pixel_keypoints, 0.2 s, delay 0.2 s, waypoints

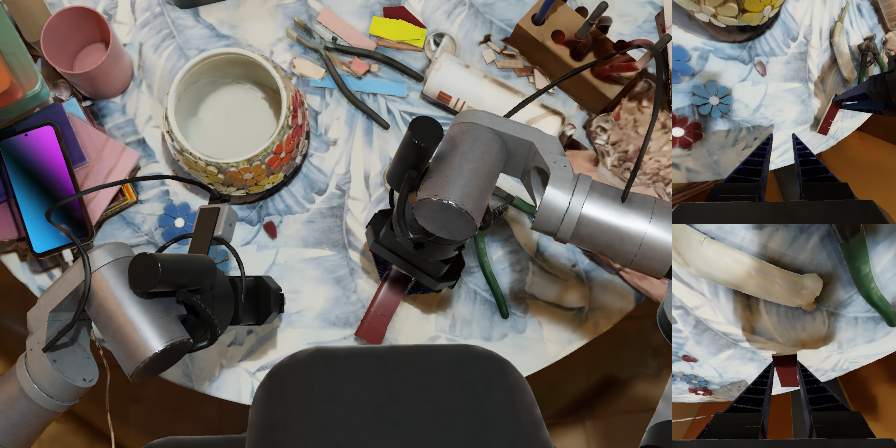R 77 73 1068, -15 39 91, 84 53 -9, 33. L -82 93 1027, 40 1 92, 92 -5 -40, 30. Camera 1107, 0 -16 -99

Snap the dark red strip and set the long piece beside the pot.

R598576496563605496573623498 L415638509480631507454632503
